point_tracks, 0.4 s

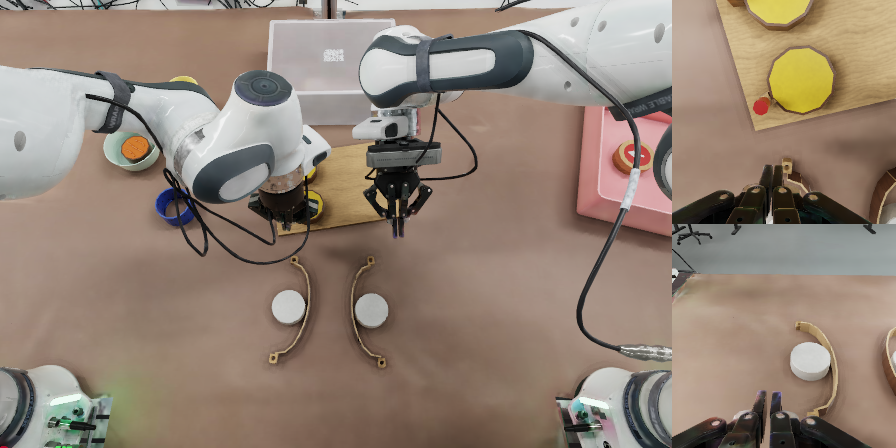R 116 12 810, 5 97 25, -100 6 -3, 5. L -94 0 820, -3 46 89, 100 9 -1, 0. Camera 867, 0 -37 -93
0: (395.8, 167.1, 0.780)
1: (403.4, 229.6, 0.810)
2: (390.6, 230.5, 0.810)
10: (282.6, 191.5, 0.713)
11: (292.7, 224.6, 0.820)
12: (282.4, 223.7, 0.820)

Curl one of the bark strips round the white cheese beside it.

0: (389.7, 174.4, 0.780)
1: (396.4, 236.2, 0.814)
2: (386.0, 236.9, 0.813)
10: (319.5, 266.9, 0.666)
11: (326.3, 286.1, 0.777)
12: (315.4, 285.9, 0.777)
